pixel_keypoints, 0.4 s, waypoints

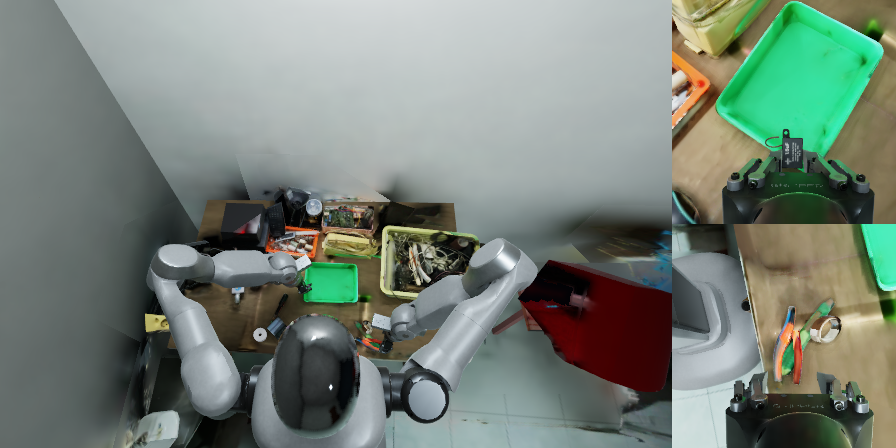R 167 429 1351, -14 46 87, 26 -83 48, 60. L -118 256 1478, 21 38 90, 50 75 -43, 25. Camera 1475, 2 -50 -86

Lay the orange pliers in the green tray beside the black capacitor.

R554665500543689502547661498 L467578513476597511475586508
